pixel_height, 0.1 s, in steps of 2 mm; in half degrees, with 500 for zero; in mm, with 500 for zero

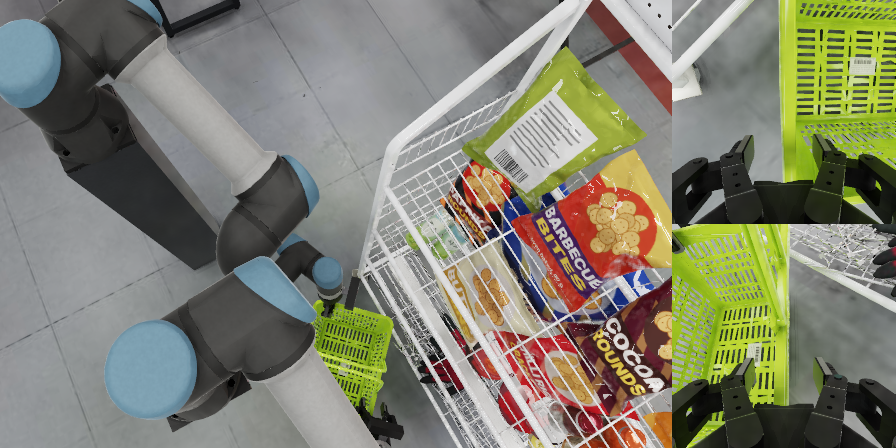R 108 1549 -82, 0 74 67, 95 22 -24, 53. L -12 1551 218, 3 99 -14, -25 -12 -96, 53. Camera 1726, 0 96 29, 100 0 0

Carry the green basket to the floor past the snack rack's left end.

R373405088500500500500 L332303087500500500499
